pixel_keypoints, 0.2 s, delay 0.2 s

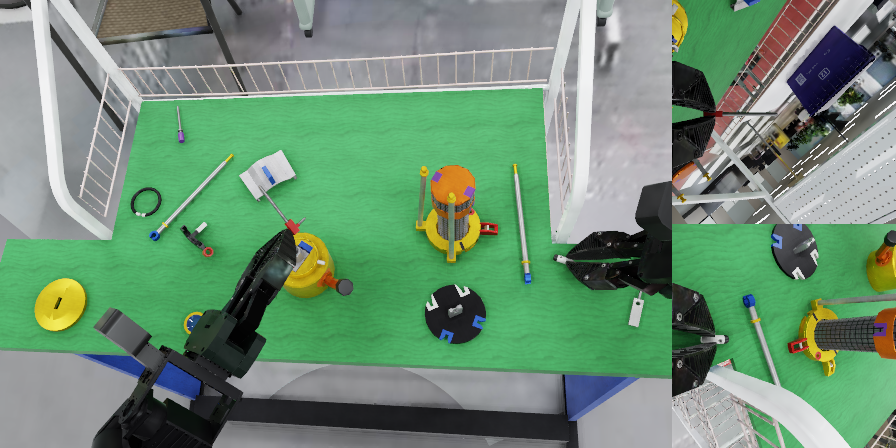R 315 49 854, -50 7 86, 39 -87 29, 8. L -58 17 778, 47 -81 33, 50 -6 -86, 5. Camera 874, -16 -39 -91

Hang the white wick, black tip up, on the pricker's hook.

R827544470738557475742537472 L400649500456520503448521497
